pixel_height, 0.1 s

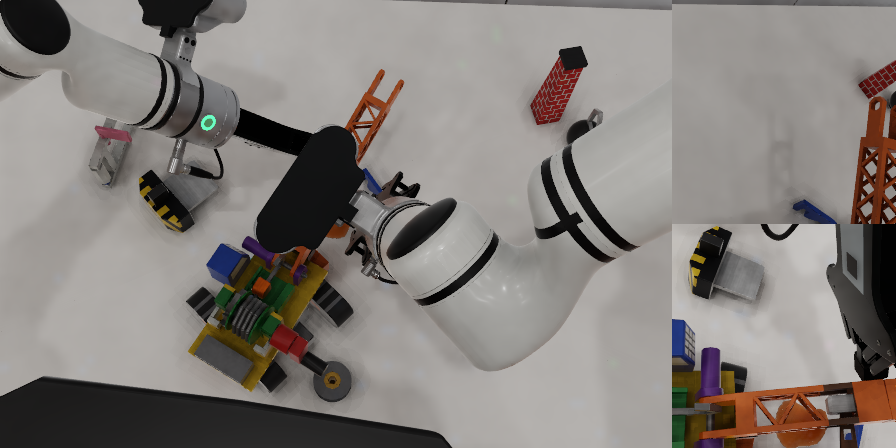R 37 652 277, -10 87 48, 55 -35 75, 17. L -17 645 340, 61 78 15, 74 -50 -46, 0. Camera 756, 0 93 38, 100 0 0

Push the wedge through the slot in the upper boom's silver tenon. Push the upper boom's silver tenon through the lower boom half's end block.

R364208105500500500485 L319154111500500500500
